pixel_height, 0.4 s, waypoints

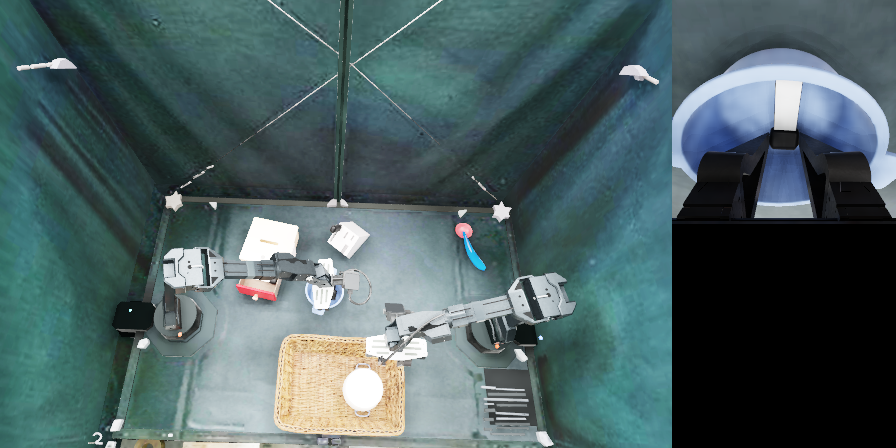R 176 1183 156, -1 97 -22, -100 0 4, 30. L 22 1299 380, 35 94 -2, 6 0 100, 24. Camera 1317, 2 90 43, 100 -2 0

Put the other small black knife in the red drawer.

R391363134500500500499 L331287071500500501476
